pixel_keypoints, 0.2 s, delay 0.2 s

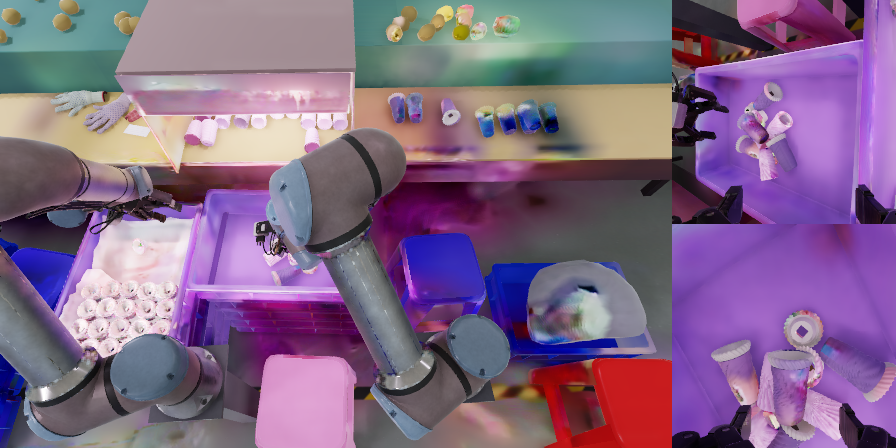R -147 55 1222, -4 29 96, -50 82 -27, 73. L -487 -30 1121, 64 33 69, -76 33 56, 88. Camera 937, -2 -51 -86

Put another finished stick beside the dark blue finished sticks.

R448510534 L298463500330494500348476500
